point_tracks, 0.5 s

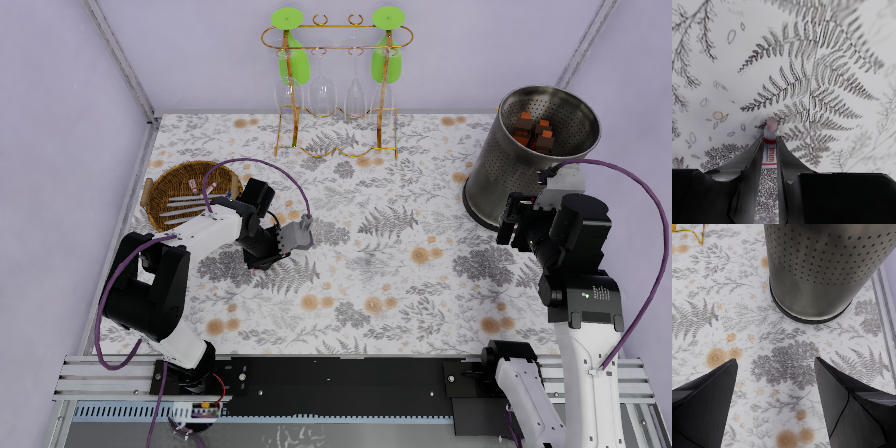R 339 -10 786, 6 -56 83, 100 5 -4, 61. L -164 96 1016, 33 43 84, 19 84 -51, 10. Camera 943, -1 -50 -86
0: (542.8, 259.1, 0.686)
1: (498.1, 217.3, 0.787)
2: (542.9, 219.4, 0.784)
10: (240.7, 244.6, 0.915)
11: (267.5, 270.1, 1.008)
12: (266.1, 259.0, 1.023)

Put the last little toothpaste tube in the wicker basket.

0: (542.8, 259.3, 0.686)
1: (497.9, 217.4, 0.787)
2: (543.1, 219.5, 0.784)
10: (219.3, 228.8, 0.882)
11: (249.3, 253.8, 0.979)
12: (247.1, 243.7, 0.992)
